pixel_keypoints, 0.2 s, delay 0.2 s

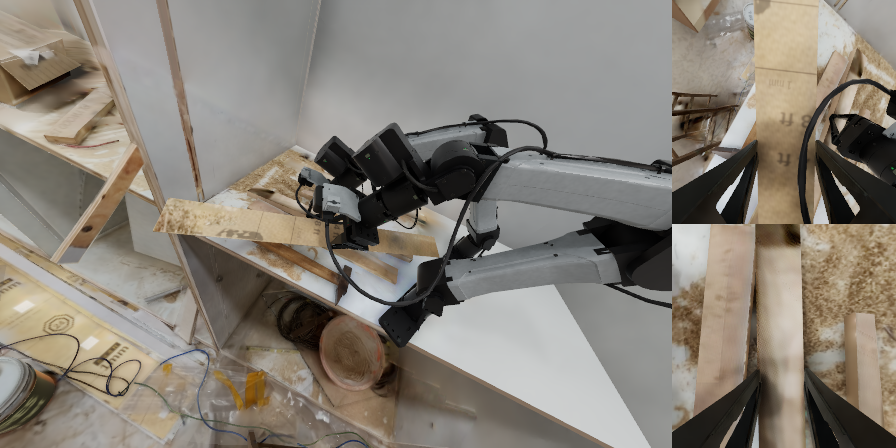R -70 -40 597, -66 45 60, 24 -63 74, 45. L -6 16 420, -68 37 63, -5 -88 47, 61. Camera 420, 30 -68 -67

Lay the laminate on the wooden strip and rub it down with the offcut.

R506441551479475579482470523 L544476500496499478498525524
